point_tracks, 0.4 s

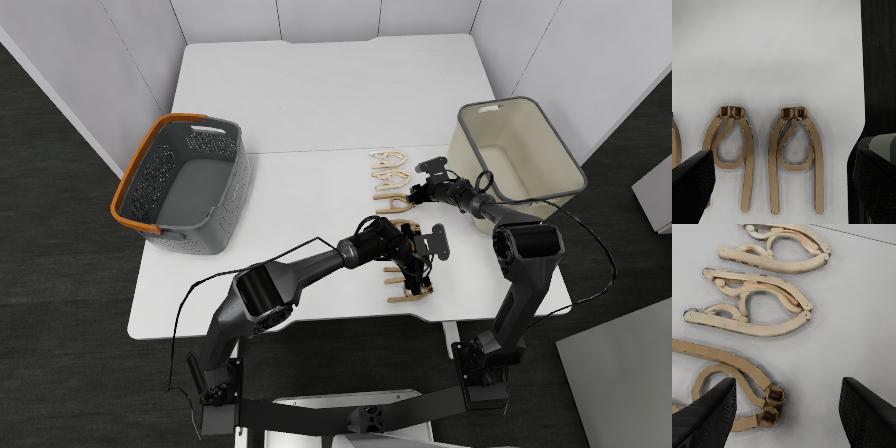R 254 -108 1091, -23 -18 96, 94 -31 16, 59. L 204 100 888, 48 33 81, 7 91 -41, 81. Camera 993, 0 -48 -88
0: (443.0, 191.5, 0.977)
1: (410.3, 191.4, 1.085)
2: (434.4, 183.4, 1.098)
10: (404.7, 252.2, 0.790)
11: (424.8, 286.3, 0.867)
12: (417.7, 245.9, 0.909)

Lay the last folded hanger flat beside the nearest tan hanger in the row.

0: (443.0, 191.5, 0.977)
1: (410.2, 191.5, 1.085)
2: (434.6, 183.4, 1.098)
10: (403.2, 244.4, 0.745)
11: (428.5, 278.2, 0.822)
12: (420.9, 235.1, 0.859)
